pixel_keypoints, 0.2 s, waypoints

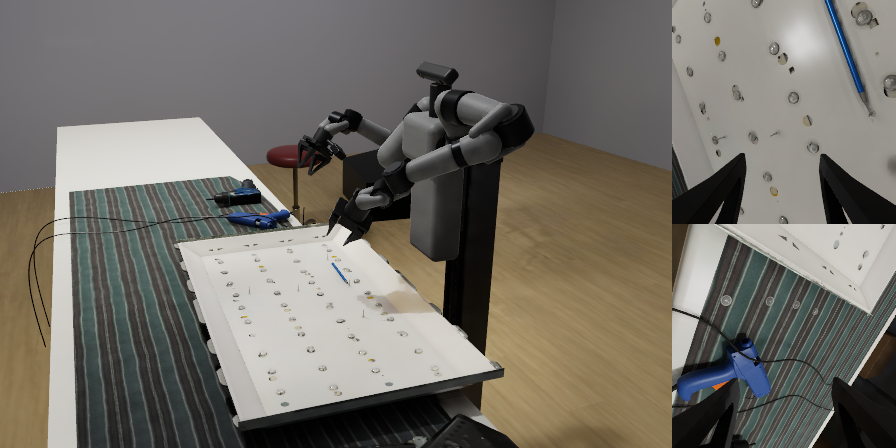R -97 -178 2196, -48 87 -4, -52 -33 -79, 60. L 4 33 1783, -46 66 60, 85 52 9, 47. Camera 812, 0 -94 -34

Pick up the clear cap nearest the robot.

R485378510477433504461420512 L521474498506525501489504502
